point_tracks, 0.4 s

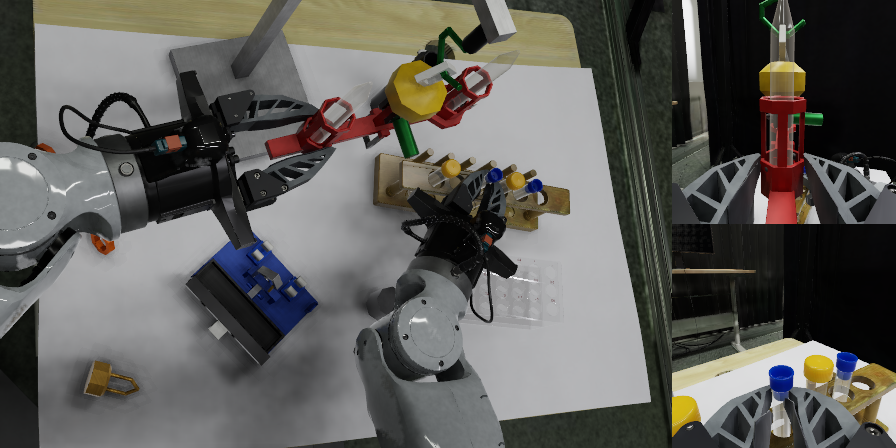R 180 -48 995, 44 -70 56, 78 61 15, 12. L -20 -76 706, 87 -26 43, 34 93 -11, 29. Camera 924, 37 -24 -90
0: (449.3, 255.8, 0.927)
1: (475.0, 176.0, 0.992)
2: (495.0, 192.4, 0.997)
10: (180.9, 168.0, 0.655)
11: (322.6, 161.5, 0.703)
12: (303.4, 109.0, 0.709)

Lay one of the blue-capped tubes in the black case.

0: (461.2, 251.5, 0.904)
1: (490.8, 173.2, 0.970)
2: (503.5, 183.7, 0.973)
10: (181.0, 168.0, 0.655)
11: (317.1, 146.3, 0.705)
12: (309.1, 124.2, 0.707)
